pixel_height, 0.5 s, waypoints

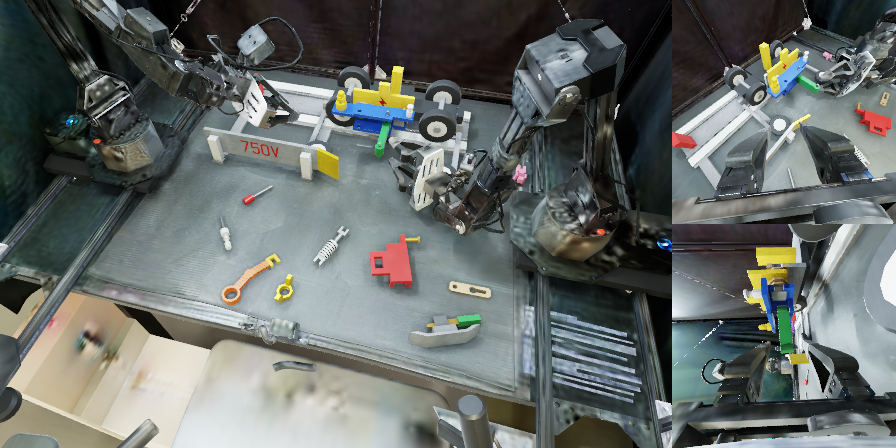R 112 608 628, -52 3 86, 2 100 -2, 47. L -95 522 658, 72 57 40, 50 -2 -86, 42. Camera 708, -1 81 59, 100 1 0

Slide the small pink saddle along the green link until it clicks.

R395152101501499501499 L289111181501500501501
